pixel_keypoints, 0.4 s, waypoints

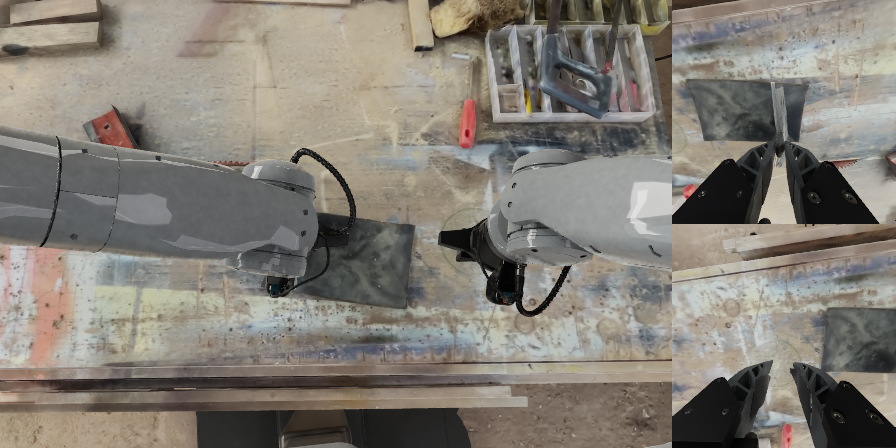R 207 44 758, -1 25 97, -99 -14 2, 28. L -57 16 756, 1 8 100, -99 -14 2, 9. Camera 839, 2 -25 -97

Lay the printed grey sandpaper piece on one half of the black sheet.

R670517500 L472520545471526538483528538
